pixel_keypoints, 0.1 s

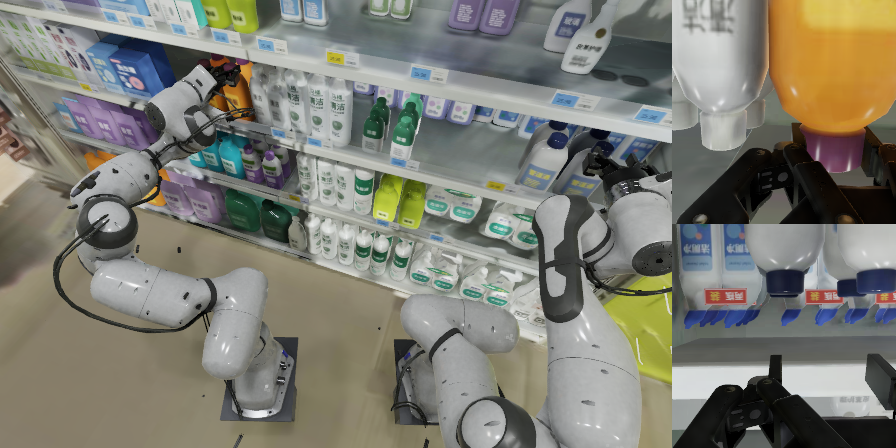R 623 -154 810, 34 -61 71, -94 -27 21, 65. L -333 -496 1150, 38 -65 65, -92 -29 25, 42. Camera 1140, -1 -60 -80

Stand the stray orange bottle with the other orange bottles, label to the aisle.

R787441500798406499752391501 L374290503391267499398269509
